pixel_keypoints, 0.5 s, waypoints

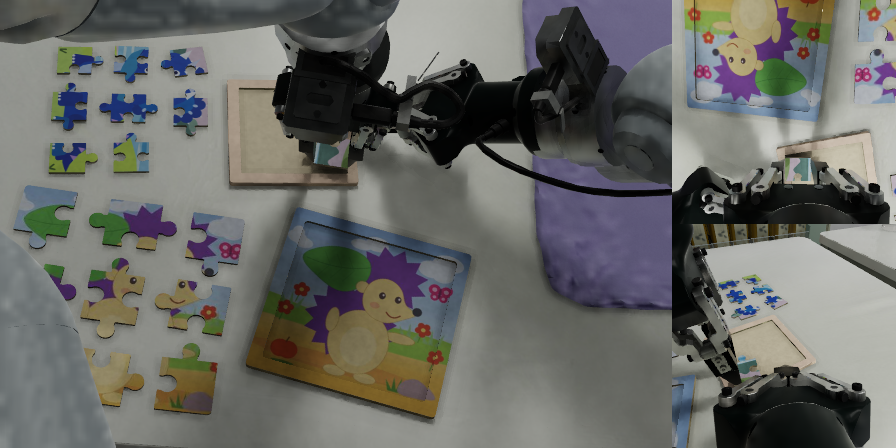R 13 -93 1048, -81 -4 59, 41 -75 52, 0. L -4 -56 1010, -3 35 94, -99 -15 2, 28. Camera 851, 11 -52 -85

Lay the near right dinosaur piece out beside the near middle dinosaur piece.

R638336501513353502522328502 L423282480395379480445385484
